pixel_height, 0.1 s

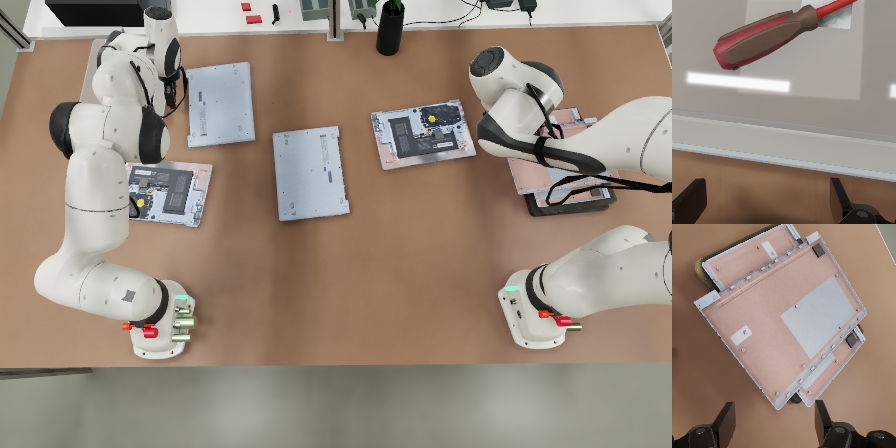R 477 950 541, 56 83 1, 74 -49 -46, 62. L -579 1189 848, -22 97 -8, -14 5 99, 89. Camera 1221, -1 95 31, 100 1 0

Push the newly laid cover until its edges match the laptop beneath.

R519139271500500500499 L177095024505502503499
